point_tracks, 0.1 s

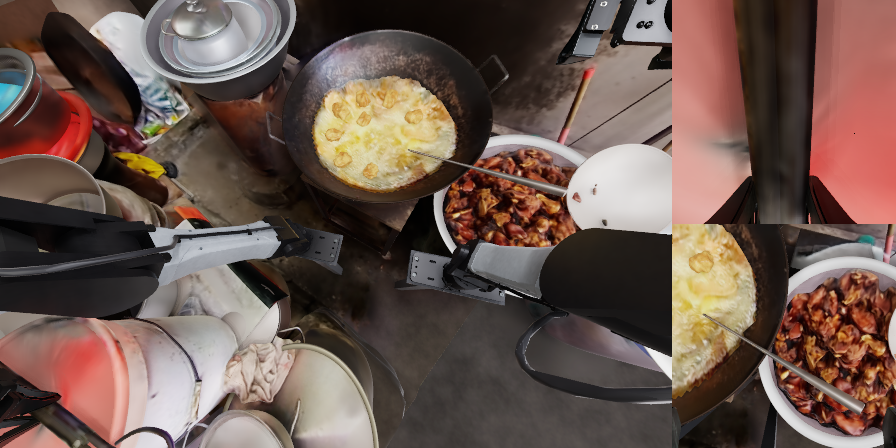R 352 -214 277, 25 -19 95, 95 22 -20, 98. L -427 265 310, 4 51 86, 37 -81 46, 26. Camera 798, -12 -29 -95
0: (767.2, -32.2, 0.163)
1: (559.0, 52.3, 0.289)
2: (672.2, 58.4, 0.264)
10: (-118.0, 438.8, 0.207)
11: (52.2, 391.5, 0.321)
12: (20.3, 429.8, 0.300)

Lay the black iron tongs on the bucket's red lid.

0: (767.5, -32.5, 0.162)
1: (559.1, 52.1, 0.288)
2: (672.3, 58.2, 0.264)
10: (-130.1, 443.7, 0.202)
11: (36.8, 406.6, 0.309)
12: (21.6, 424.3, 0.299)
